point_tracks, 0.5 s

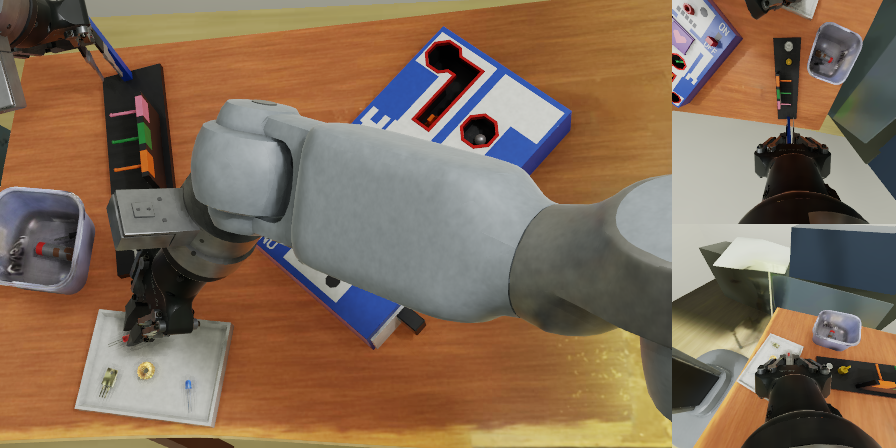R -199 107 911, -48 50 72, -28 -87 41, 14. L -247 -177 914, 11 -4 99, -97 22 12, 16. Camera 850, -19 -37 -91
0: (174.6, 277.3, 0.825)
1: (133.9, 350.3, 0.904)
2: (127.1, 318.1, 0.918)
10: (28.0, 21.1, 0.795)
11: (64.5, 47.0, 0.917)
12: (99.4, 37.9, 0.912)

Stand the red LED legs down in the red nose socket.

0: (173.3, 279.1, 0.828)
1: (132.6, 351.3, 0.908)
2: (125.9, 319.4, 0.922)
